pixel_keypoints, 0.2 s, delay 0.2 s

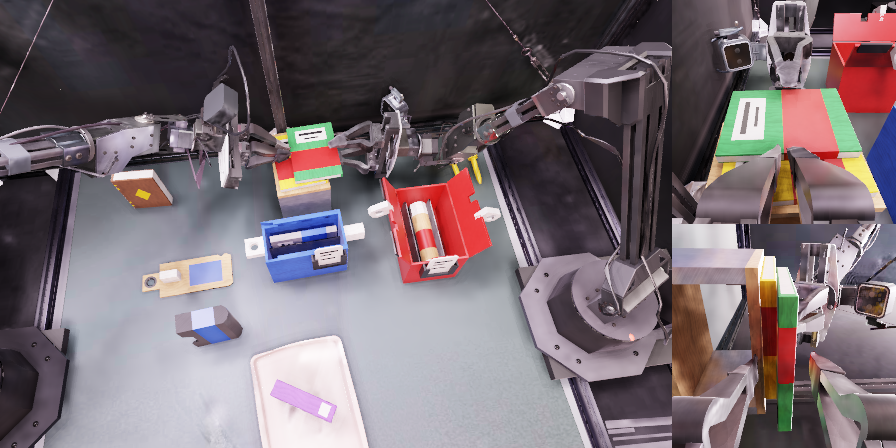R -4 -131 759, -100 1 -6, 5 -43 -90, 36. L -90 -126 744, 91 5 42, 15 89 -43, 3. Camera 732, 0 -44 -90

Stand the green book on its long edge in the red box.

R565391499497395478498385521 L378378500449398501448385498
